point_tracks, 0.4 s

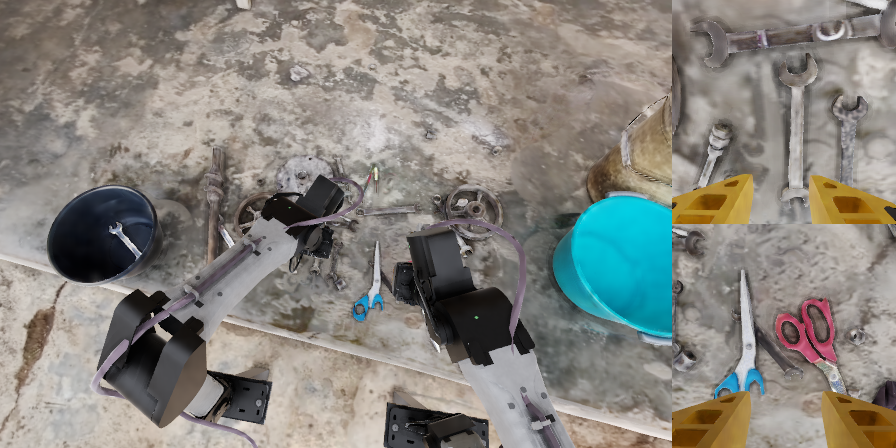R 149 99 586, 2 -4 100, 99 11 -2, 35. L -51 42 713, 5 17 98, 97 23 -9, 27. Camera 753, 0 -35 -94
0: (433.8, 293.0, 0.466)
1: (400.7, 274.7, 0.586)
2: (429.8, 278.1, 0.585)
10: (305.8, 235.3, 0.595)
11: (323.5, 244.8, 0.711)
12: (303.6, 240.0, 0.715)

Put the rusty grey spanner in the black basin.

0: (433.4, 293.6, 0.467)
1: (400.5, 275.5, 0.588)
2: (429.4, 278.8, 0.587)
10: (309.6, 242.9, 0.595)
11: (327.2, 248.9, 0.712)
12: (307.0, 244.3, 0.716)
